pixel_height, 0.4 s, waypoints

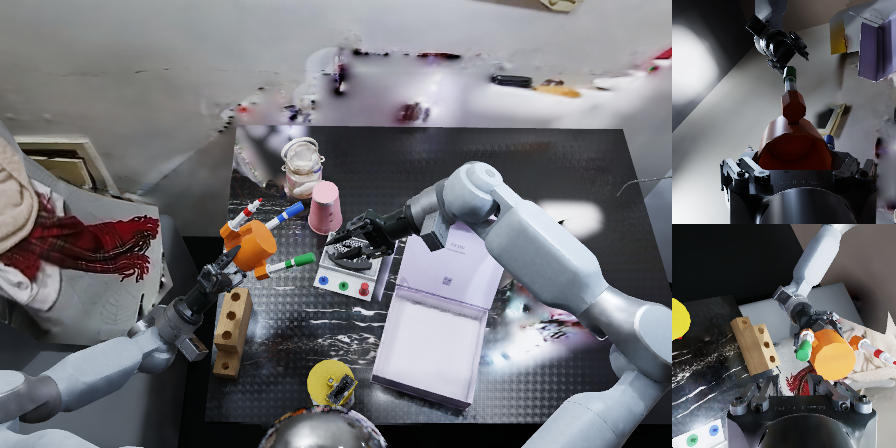R 9 1000 502, -80 60 -6, -56 -70 44, 33. L -159 1042 525, 70 -49 53, 34 87 36, 84. Camera 1344, 1 87 49, 100 -1 0

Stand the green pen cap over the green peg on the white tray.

R330248367491498516501 L249249302500500500459
